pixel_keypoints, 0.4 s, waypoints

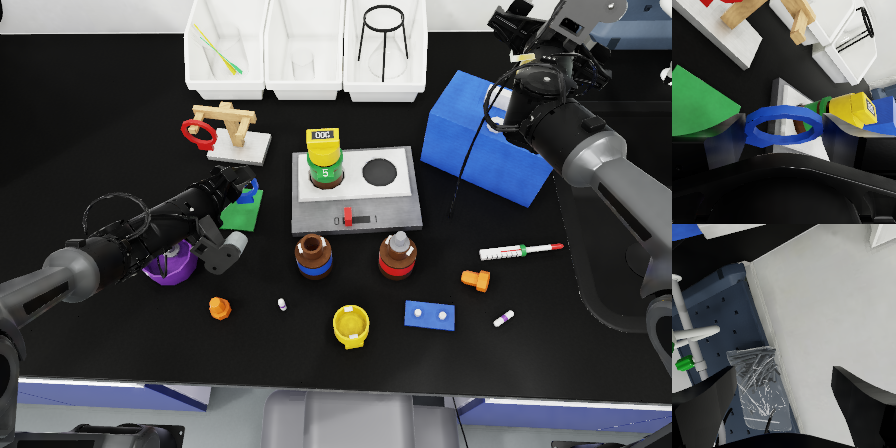R 293 -267 610, 39 -67 63, -86 -50 -1, 86. L -160 -60 721, 48 -43 76, 61 -46 -65, 64. Camera 697, -4 -48 -87

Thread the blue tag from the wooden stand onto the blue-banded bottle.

R708265500750236500682175500 L337556396386483455383520409
